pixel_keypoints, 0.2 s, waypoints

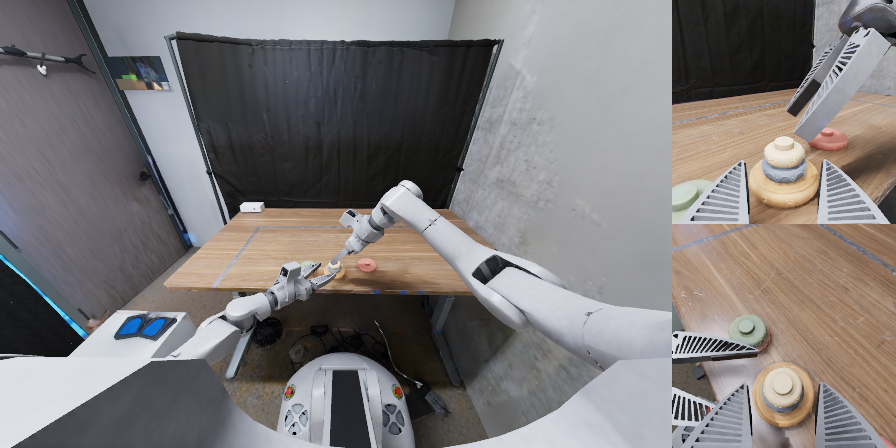R 12 130 770, -46 55 69, 58 -41 71, 70. L -41 183 767, 64 -19 75, 76 31 -57, 74. Base. Camera 588, -1 -87 -49

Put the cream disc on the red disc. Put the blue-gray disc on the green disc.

R519528501495560496509540506 L469586517501577510482559518 B499500500
